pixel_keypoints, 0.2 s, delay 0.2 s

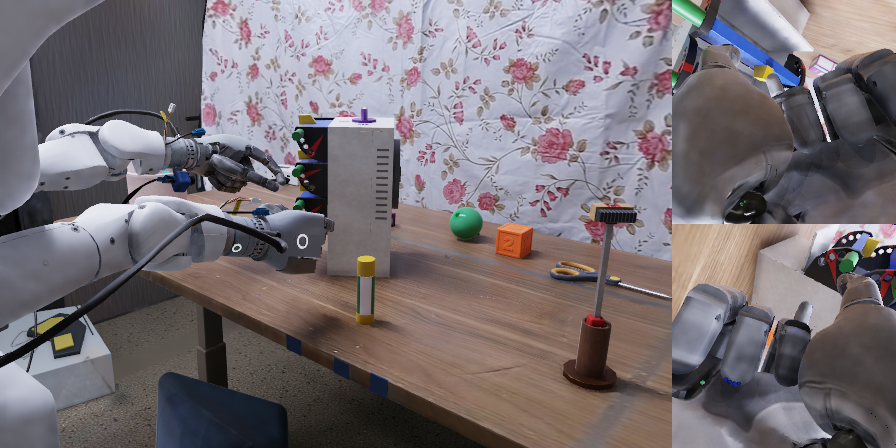R -60 -4 943, -13 -1 99, -89 -44 -12, 33, tips -59 -147 230, -57 -189 230, -25 -142 131, -7 -151 124, 12 -154 121. L -109 -71 1075, 75 66 7, 15 -27 95, 34, tips -55 143 227, -55 188 228, -20 145 129, -1 149 124, 18 154 119. Camera 394, 0 -96 -28

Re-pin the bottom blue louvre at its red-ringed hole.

R464494515475502512450483515t500501500m500500500r500500500 L396372512448433512442441517t500499500
